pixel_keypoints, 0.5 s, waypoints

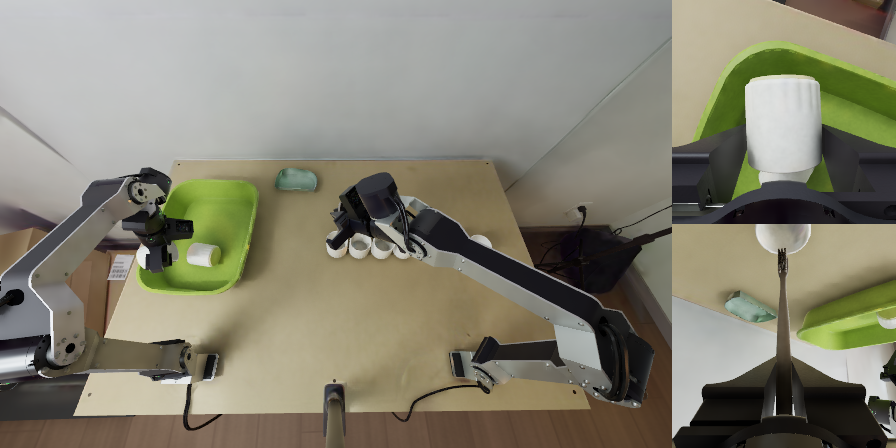R -1 -25 560, -58 -17 80, -67 65 -35, 9. L -441 76 616, -32 54 78, -34 -83 43, 62. Camera 702, 1 -46 -89

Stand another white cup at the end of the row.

R535496500503480497496488503 L325511426346522446349545487
